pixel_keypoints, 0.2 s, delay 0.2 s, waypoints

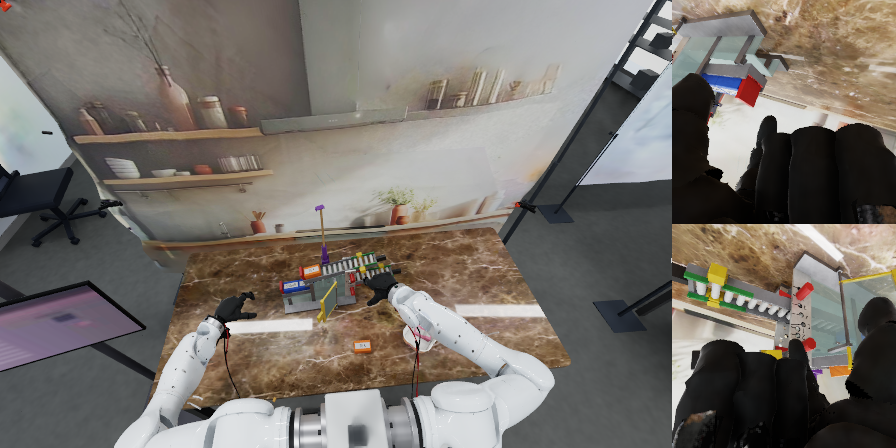R 138 261 1127, -54 58 61, 9 76 -64, 61, tips -14 -100 214, 0 -185 202, -24 -127 100, -12 -129 91, 9 -120 82. L -331 330 1173, 80 22 56, -25 -73 64, 55, tips -41 110 206, -25 174 201, -28 125 101, -16 122 93, 2 118 86. Camera 1237, -2 -66 -75

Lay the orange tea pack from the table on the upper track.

R557609514534617506536642512t500500500i500500500l500500500 L385622500415611503417640497t501500500i501499500m500500500
